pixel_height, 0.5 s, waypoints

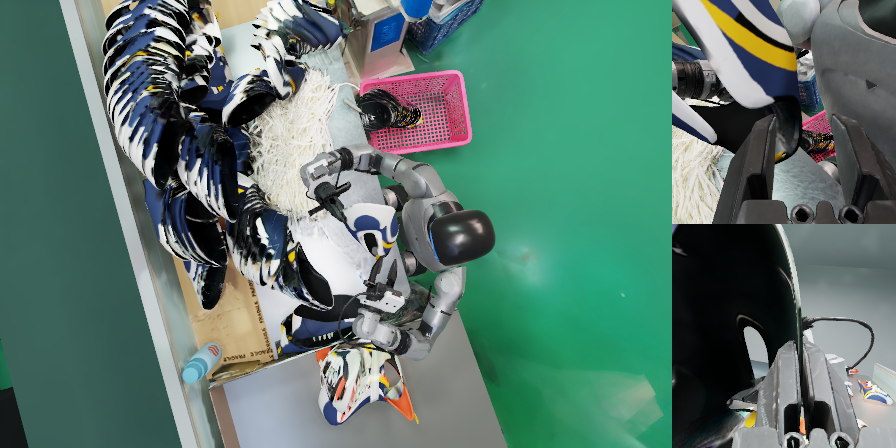R 13 943 49, 47 -56 -69, -87 -14 -48, 3. L 126 1015 -56, 32 18 93, 91 22 -36, 32. Camera 1322, 0 100 4, 100 0 0

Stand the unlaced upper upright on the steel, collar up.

R343218380500500500497 L389248294496503497500
